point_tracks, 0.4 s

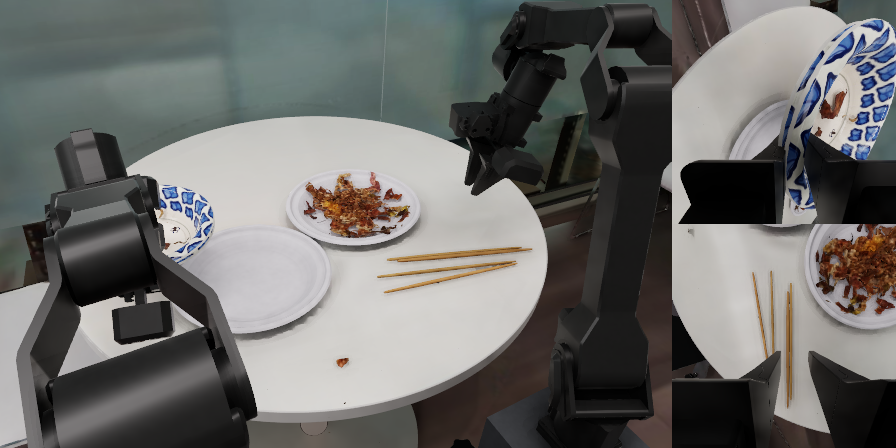R 212 -62 788, -33 79 52, -13 -59 80, 25. L -236 55 655, -15 23 96, -18 -96 20, 7. Camera 558, 0 -81 -59
0: (514.1, 113.1, 0.725)
1: (479.6, 191.4, 0.770)
2: (469.4, 176.1, 0.806)
10: (128.7, 250.4, 0.539)
11: (149.5, 256.9, 0.658)
12: (151.7, 277.9, 0.652)

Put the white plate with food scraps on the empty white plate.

0: (500.4, 121.5, 0.733)
1: (469.8, 198.2, 0.784)
2: (459.6, 181.5, 0.819)
10: (128.6, 250.5, 0.539)
11: (149.8, 259.7, 0.657)
12: (151.4, 275.1, 0.653)
